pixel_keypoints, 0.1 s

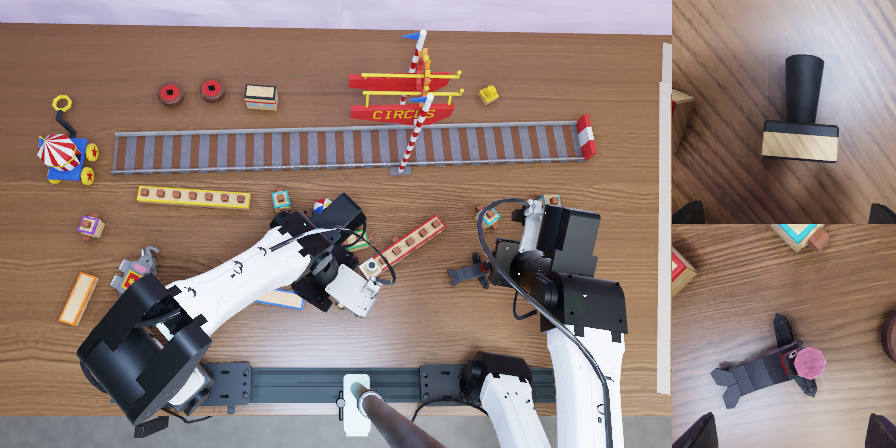R 284 53 767, 4 -14 99, 99 17 -2, 47. L 1 115 846, 26 44 86, -55 80 -24, 59. Camera 912, 2 -28 -96

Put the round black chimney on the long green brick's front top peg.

R701575500651542500695553500 L484561502487627501514570503
